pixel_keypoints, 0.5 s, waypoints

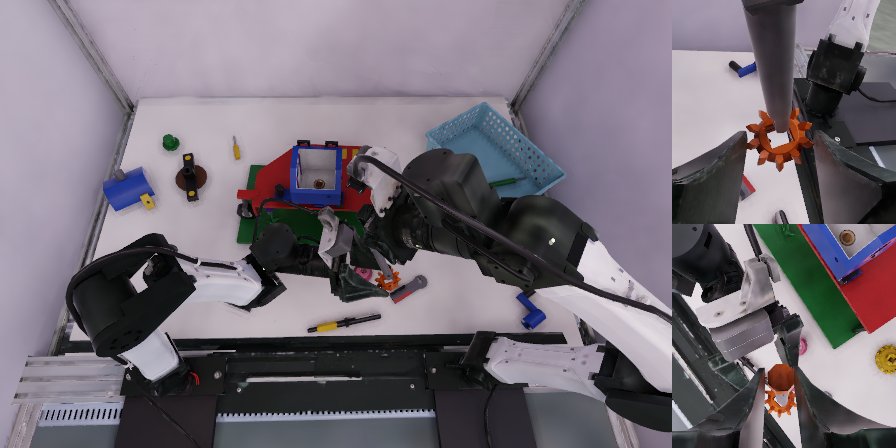R 54 14 575, -63 -11 77, 56 -75 35, 20. L 85 98 687, 99 9 -14, -16 79 -59, 47. Camera 837, 1 -47 -88

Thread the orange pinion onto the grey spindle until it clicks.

R600531500532520506539506494 L483567492548585508549570469
